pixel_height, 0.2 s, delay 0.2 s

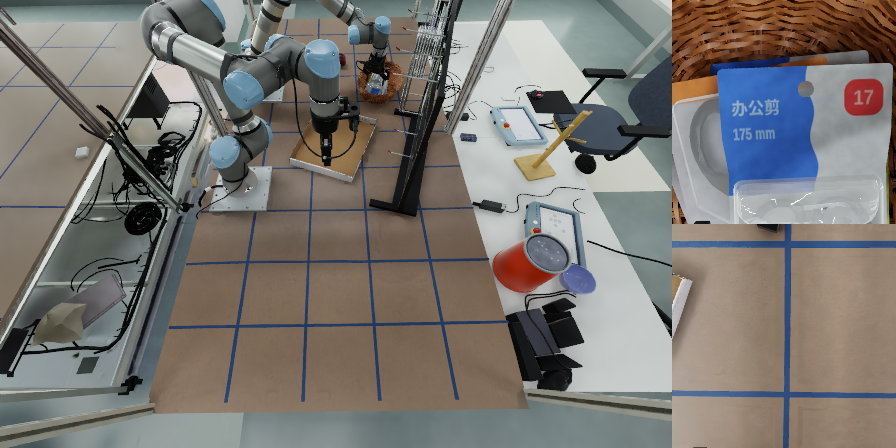R -35 640 608, 0 100 0, 2 0 -100, 88. L 209 934 1427, 0 99 10, -92 -4 40, 87. Camera 997, -1 87 48, 100 1 0

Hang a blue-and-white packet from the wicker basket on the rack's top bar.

R327155357 L375084056496499501500
